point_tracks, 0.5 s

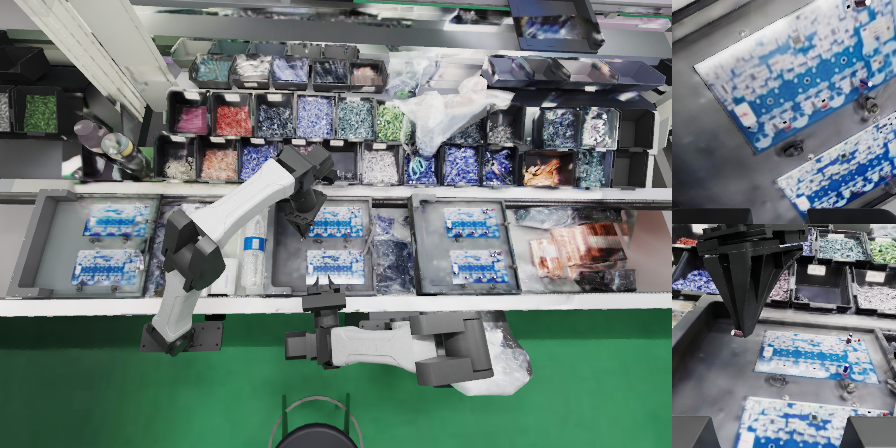R -33 147 789, -9 -82 56, 100 -9 4, 24. L -83 29 786, 13 49 86, 89 32 -32, 3. Camera 956, 6 -31 -95
0: (327.1, 325.5, 0.721)
1: (315.2, 280.4, 0.788)
2: (331.9, 278.8, 0.789)
10: (292.8, 211.3, 0.682)
11: (308.2, 236.6, 0.782)
12: (300.7, 233.7, 0.789)

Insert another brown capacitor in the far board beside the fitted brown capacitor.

0: (327.1, 325.5, 0.721)
1: (315.3, 280.4, 0.788)
2: (331.8, 278.8, 0.789)
10: (299.8, 220.5, 0.659)
11: (314.7, 243.1, 0.762)
12: (307.5, 241.6, 0.767)
